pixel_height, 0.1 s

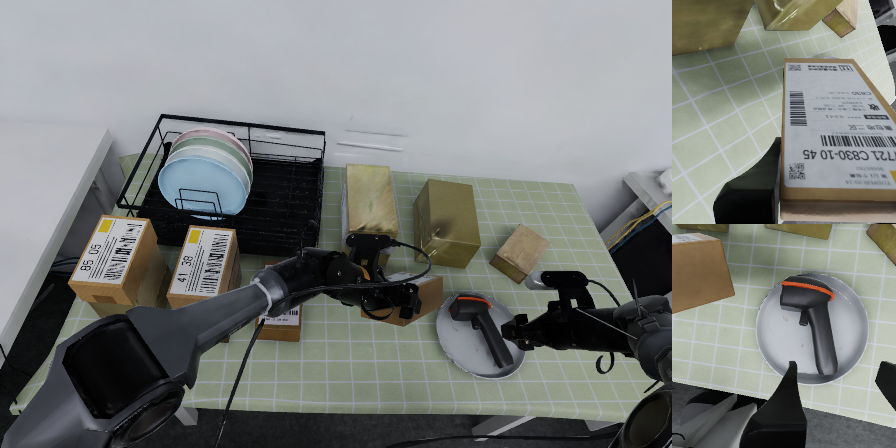R 395 621 276, -17 92 36, 98 13 15, 70. L 166 620 318, 64 75 19, 74 -53 -42, 83. Camera 765, 8 79 61, 99 -11 0

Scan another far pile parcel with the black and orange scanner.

R520336113498485487499 L385303137519512512459
